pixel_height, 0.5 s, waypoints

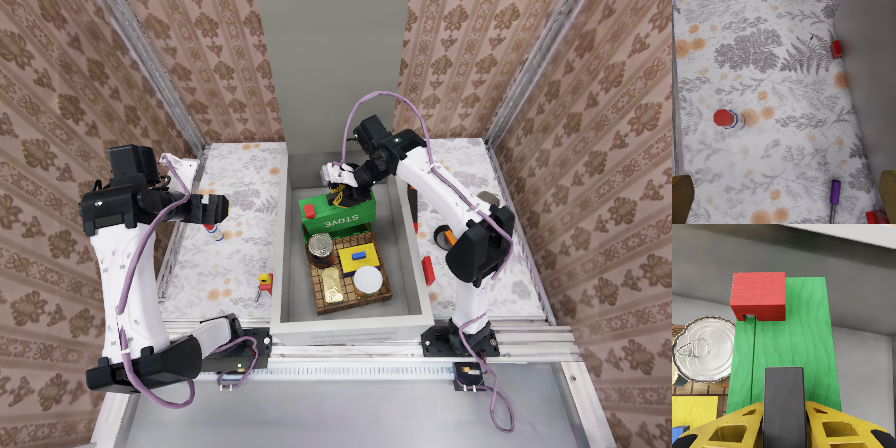R -17 614 432, -68 73 -6, -22 -12 97, 16. L -326 542 368, 7 82 57, 99 0 -13, 92. Camera 845, -3 87 50, 100 3 0

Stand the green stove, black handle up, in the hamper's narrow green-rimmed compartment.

R336201220498499508484 L202205304500501499501
